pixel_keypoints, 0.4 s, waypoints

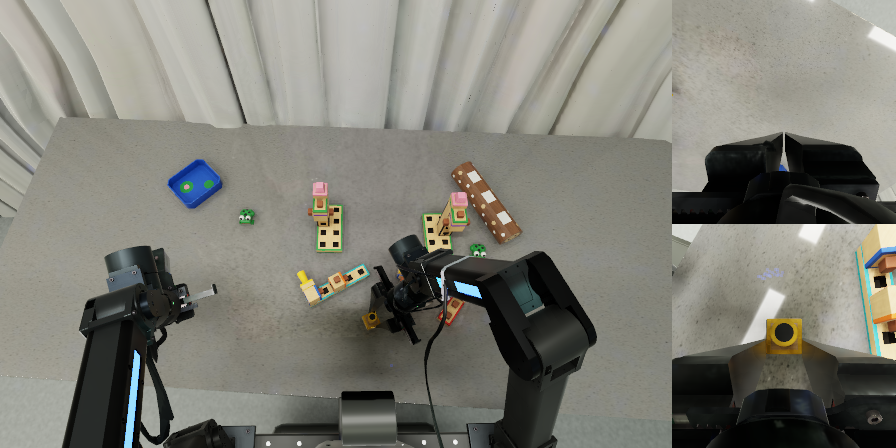R 86 204 878, -45 55 71, -39 -83 40, 31. L -290 151 747, -10 16 98, -95 29 -14, 2. Camera 936, -2 -43 -90

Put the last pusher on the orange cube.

R555561467527610475522598461 L322627500337626500352618501
